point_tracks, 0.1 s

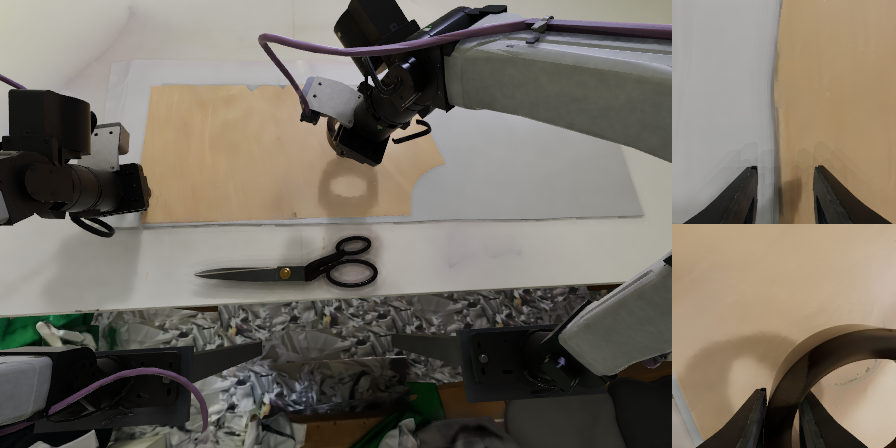R 14 -123 530, -37 15 92, 33 -90 28, 16. L -330 -50 554, -9 -4 100, 98 -16 8, 27. Camera 555, 2 -30 -96
0: (383.2, 111.3, 0.420)
1: (341.4, 155.8, 0.525)
2: (348.8, 136.5, 0.535)
10: (88.5, 189.7, 0.435)
11: (150.3, 191.7, 0.556)
12: (120.6, 196.0, 0.552)

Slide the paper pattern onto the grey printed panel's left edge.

0: (380.7, 131.1, 0.457)
1: (345.3, 166.7, 0.564)
2: (349.1, 156.7, 0.570)
10: (81.0, 184.7, 0.422)
11: (146.3, 187.8, 0.543)
12: (115.2, 192.2, 0.539)
